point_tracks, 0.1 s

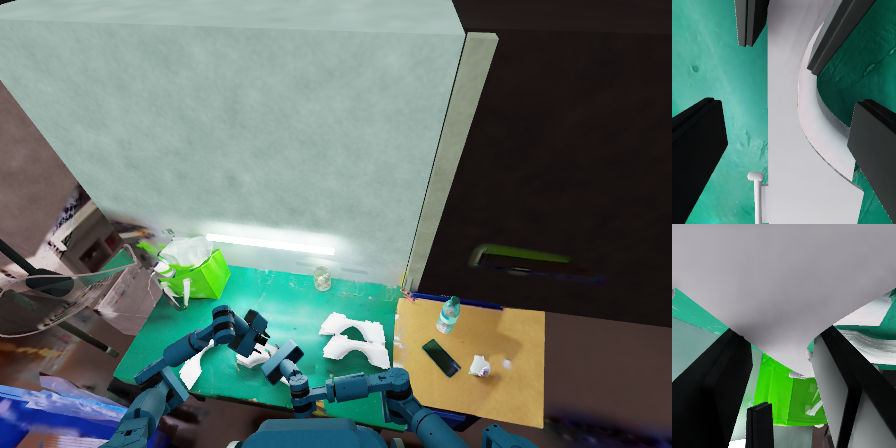R -236 486 1205, -42 4 90, -70 61 -36, 30. L -280 455 1195, 24 61 75, -41 77 -49, 55. Camera 1334, -1 -69 -72
0: (282.9, 362.0, 1.096)
1: (279.3, 346.0, 1.214)
2: (269.3, 355.8, 1.196)
10: (247.9, 332.6, 1.104)
11: (256.9, 353.2, 1.176)
12: (267.4, 334.3, 1.213)

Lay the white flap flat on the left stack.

0: (282.9, 362.0, 1.096)
1: (277.6, 347.7, 1.211)
2: (271.1, 354.1, 1.199)
10: (248.2, 333.2, 1.110)
11: (257.2, 353.2, 1.183)
12: (267.5, 334.7, 1.219)
